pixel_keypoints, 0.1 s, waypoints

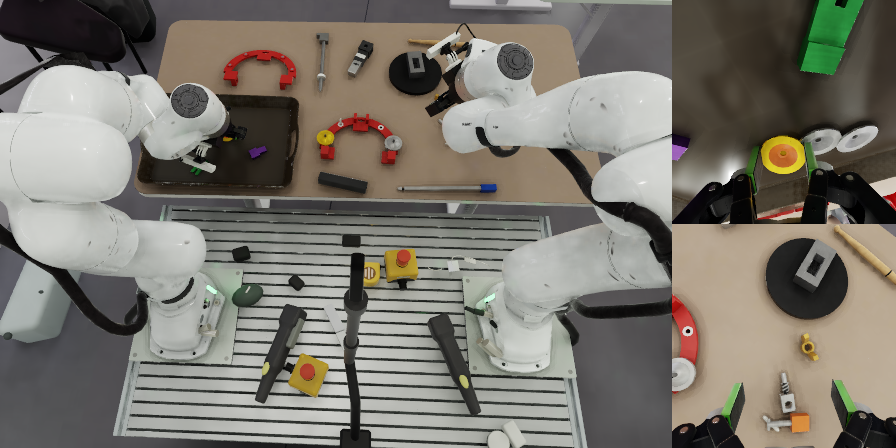R 273 -313 1194, -14 -6 99, 81 -59 8, 88. L -292 -242 1262, -3 -1 100, -97 -25 -3, 45. Camera 1073, -1 -41 -91

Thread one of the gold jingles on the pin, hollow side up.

L380344487385356489395360488
